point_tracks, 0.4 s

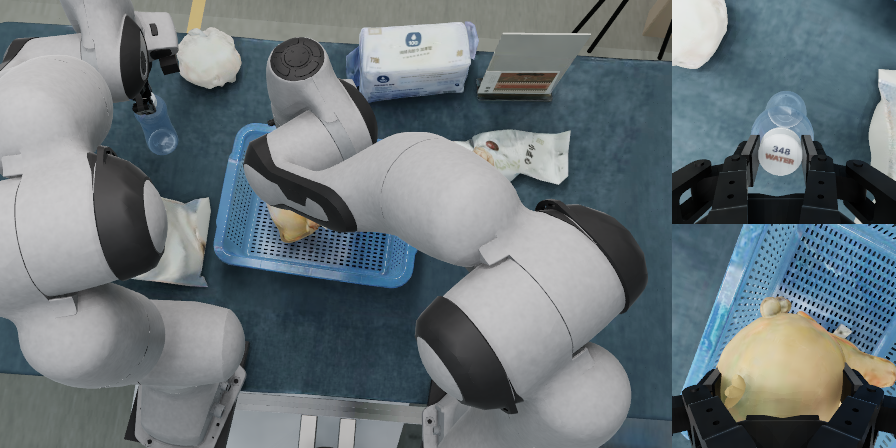R -47 -112 1202, 1 29 96, 28 92 -28, 74. L -328 -219 1225, -1 30 96, 26 92 -28, 30. Camera 1288, 0 -29 -96
0: (304.8, 128.0, 1.087)
1: (300.7, 133.4, 1.215)
2: (315.9, 182.8, 1.189)
10: (127.0, 61.4, 1.111)
11: (148.5, 110.0, 1.218)
12: (143.1, 84.5, 1.232)

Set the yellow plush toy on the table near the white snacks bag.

0: (309.1, 117.2, 1.044)
1: (307.7, 134.4, 1.166)
2: (316.6, 163.9, 1.151)
10: (127.6, 63.6, 1.110)
11: (148.0, 103.9, 1.222)
12: (145.8, 93.7, 1.227)
